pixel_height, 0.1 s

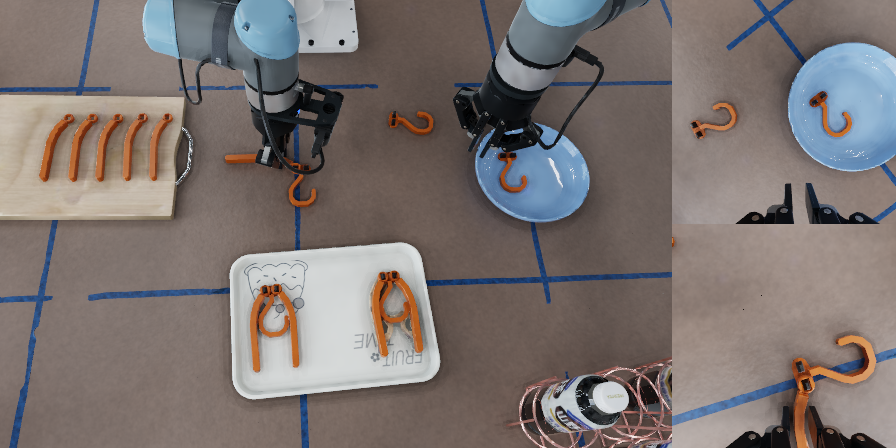R -54 796 491, 0 100 0, -27 0 -96, 23. L 263 686 454, 1 100 0, 82 -1 -57, 17. Camera 814, 5 91 42, 100 -6 0

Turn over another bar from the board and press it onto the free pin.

R276151037500501500498 L481146128500500500499
